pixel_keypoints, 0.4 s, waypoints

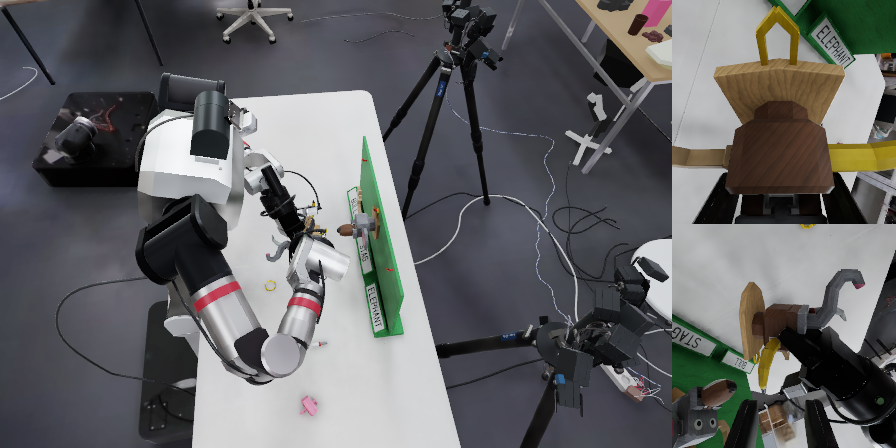R -71 60 1197, -15 -7 99, -91 -37 -17, 31. L -118 64 1342, 42 86 30, 40 12 -91, 57. Camera 1285, 0 -57 -82

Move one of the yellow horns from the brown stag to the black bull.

R480541500484537501466526500 L446480495465532505462529479
